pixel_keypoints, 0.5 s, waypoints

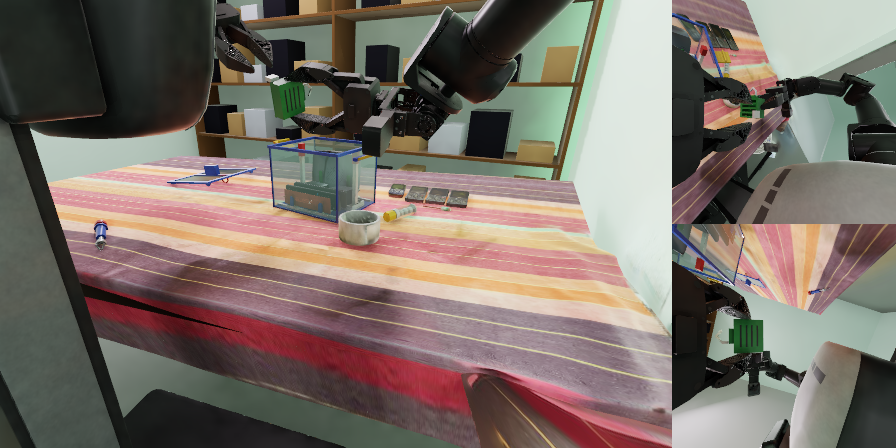R -84 -232 638, -93 -21 30, -4 -76 -65, 62. L -139 -289 633, 66 69 -30, -72 47 -50, 35. Camera 321, 0 -93 -38

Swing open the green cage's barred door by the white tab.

R516322500457339495452282506 L396229485420286480448274486
